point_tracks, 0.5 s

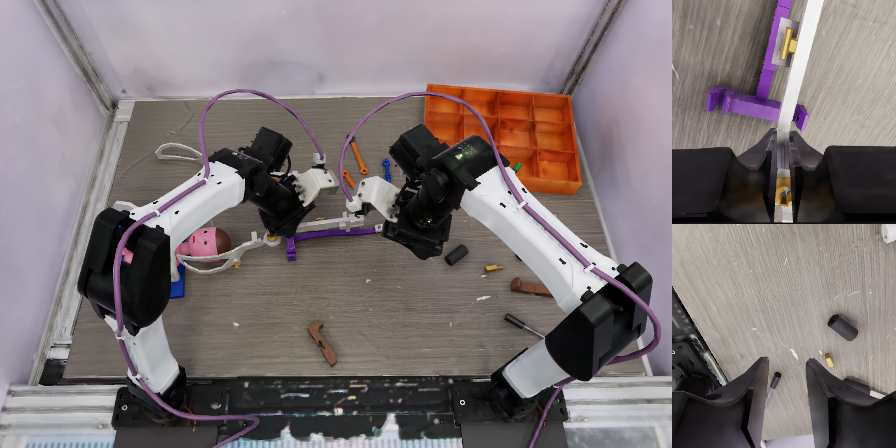R 146 37 858, -23 42 88, 24 -85 47, 30. L -90 11 1004, 46 34 82, 39 76 -53, 8. Camera 962, -2 -49 -87
0: (451.7, 214.4, 0.753)
1: (419.2, 258.1, 0.847)
2: (423.7, 232.9, 0.870)
10: (255.9, 207.6, 0.906)
11: (293.7, 234.9, 0.997)
12: (288.9, 224.0, 1.012)

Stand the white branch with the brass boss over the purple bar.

0: (451.7, 214.4, 0.753)
1: (419.1, 258.3, 0.846)
2: (423.7, 232.7, 0.870)
10: (257.2, 206.9, 0.934)
11: (294.0, 227.7, 1.030)
12: (290.6, 220.0, 1.040)
